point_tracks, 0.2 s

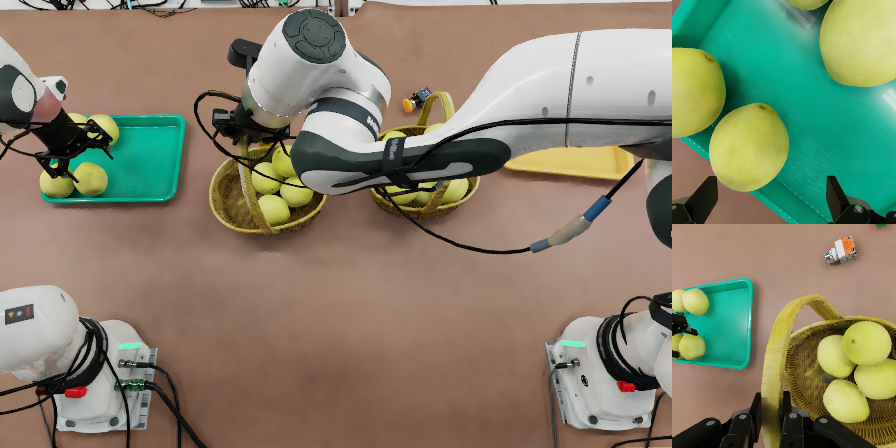R -175 -157 765, -43 14 89, 90 10 42, 20. L -571 -129 974, 11 52 85, 72 -63 29, 88. Camera 938, -1 -35 -94
0: (259.3, 115.6, 0.658)
1: (231.1, 137.5, 0.756)
2: (252.8, 141.5, 0.774)
10: (60.5, 134.1, 0.872)
11: (114.8, 156.3, 0.989)
12: (74.0, 183.4, 0.958)

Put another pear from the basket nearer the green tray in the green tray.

0: (260.8, 118.1, 0.663)
1: (238.9, 141.3, 0.766)
2: (249.6, 143.1, 0.774)
10: (74.8, 139.0, 0.854)
11: (132.1, 160.0, 0.967)
12: (91.3, 187.3, 0.946)
